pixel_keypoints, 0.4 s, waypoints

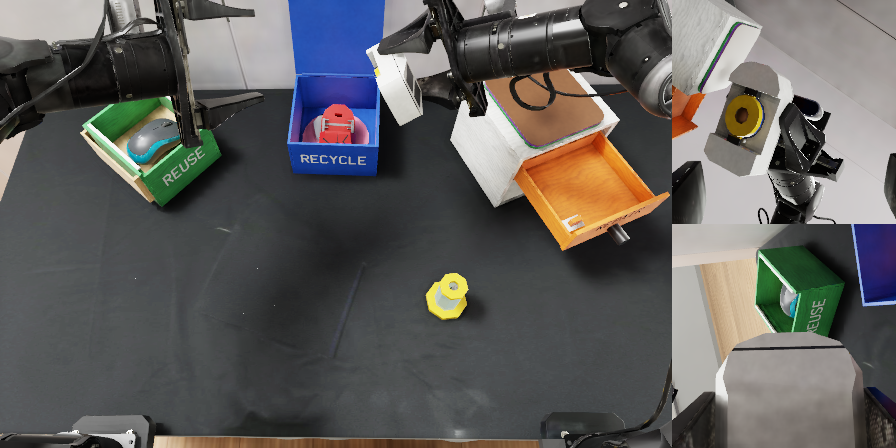R 77 -185 582, -82 -3 57, 47 55 70, 60. L -96 -177 522, 87 -25 43, -5 -90 -44, 78. Camera 718, -3 -44 -90

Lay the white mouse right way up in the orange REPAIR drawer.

R760267458640288528676314500 L292272500404172498416324502
